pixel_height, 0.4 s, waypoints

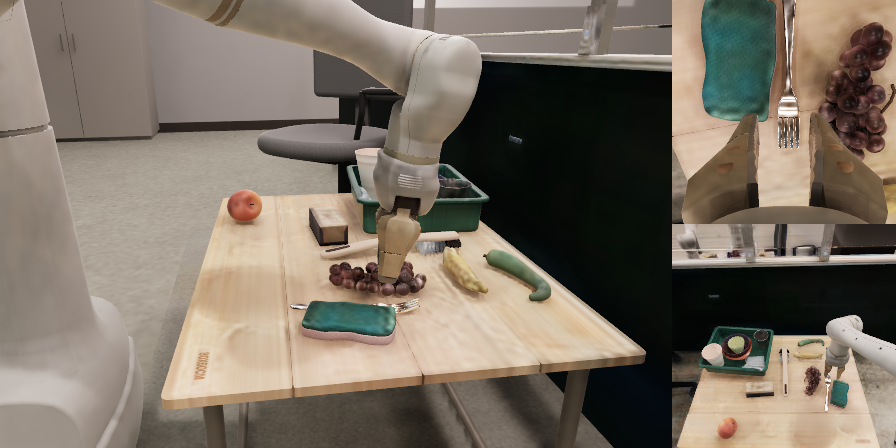R 73 288 642, -15 99 1, 7 0 100, 41. Camera 361, 0 33 94, 100 0 0

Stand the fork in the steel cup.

R419272066500500502501
